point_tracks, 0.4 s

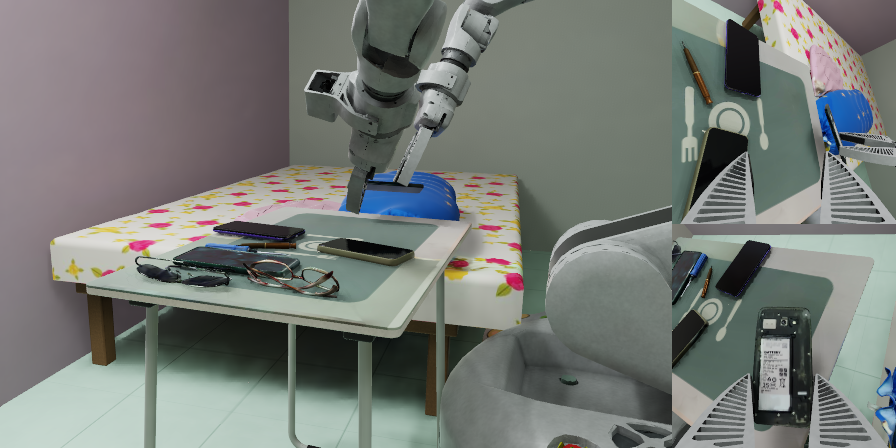R 125 -83 1152, -42 90 -9, -7 7 99, 67. L 44 -63 920, -5 43 90, 38 -83 41, 81. Camera 235, 1 -98 -21
0: (426.7, 124.6, 1.163)
1: (405.6, 177.1, 1.109)
2: (397.3, 183.6, 1.196)
10: (373.2, 139.1, 0.812)
11: (376.4, 156.7, 0.941)
12: (352.5, 210.0, 0.899)

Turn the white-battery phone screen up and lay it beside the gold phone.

0: (422.4, 129.7, 1.149)
1: (396.6, 170.5, 1.075)
2: (392.2, 188.2, 1.145)
10: (370.6, 155.0, 0.804)
11: (372.6, 147.2, 0.931)
12: (357.5, 209.9, 0.913)
